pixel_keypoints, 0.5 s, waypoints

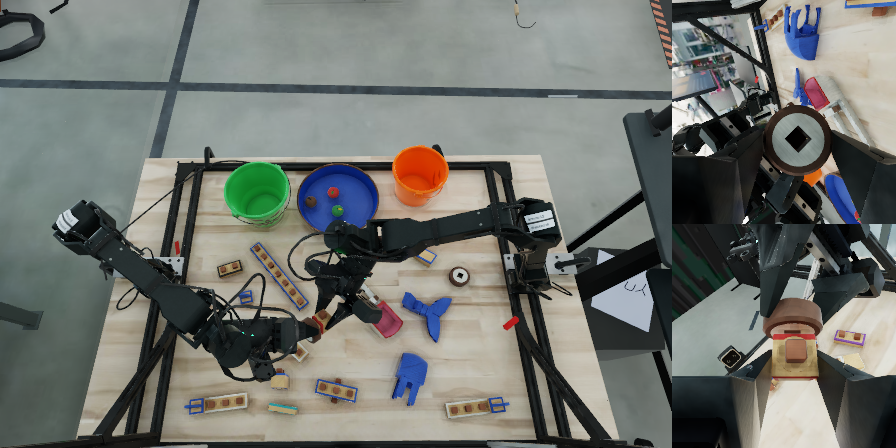R -24 197 817, -52 85 11, -66 -48 58, 31. L -58 214 797, 88 8 47, -48 19 86, 51. Camera 1021, -2 -43 -90

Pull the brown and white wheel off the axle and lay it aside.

R519570502493650509483634498 L407670489461665481472668497
